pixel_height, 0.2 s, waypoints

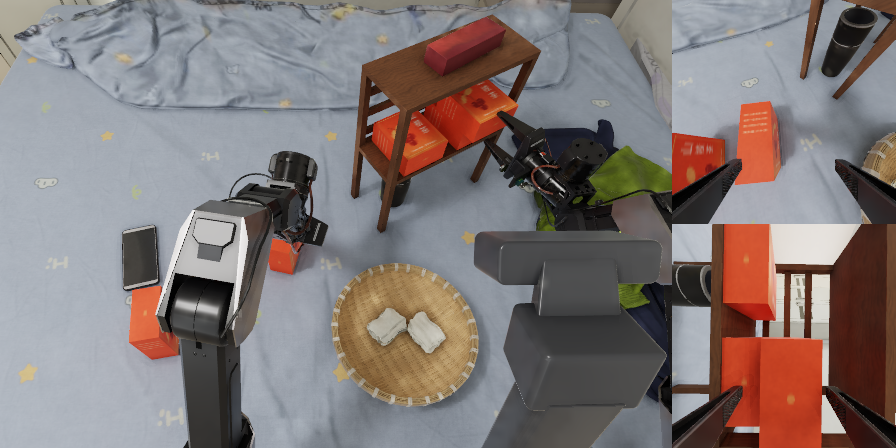R 332 616 612, -54 -1 84, 0 -100 -2, 71. L -53 713 431, 10 92 39, 95 3 -32, 81. Camera 876, 2 85 53, 100 -2 0

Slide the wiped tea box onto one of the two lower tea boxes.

R500134260493501511501 L285223159505491497501
